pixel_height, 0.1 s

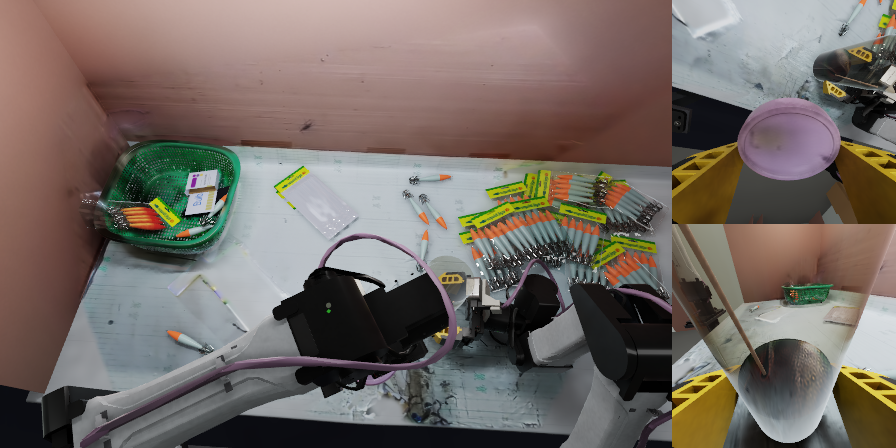R 195 751 251, -97 8 21, 22 4 98, 83. L 48 562 117, 18 98 12, 91 -21 36, 87. Camera 804, 0 86 50, 100 0 0

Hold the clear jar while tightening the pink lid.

R435305056503500500483 L370355242500500500484
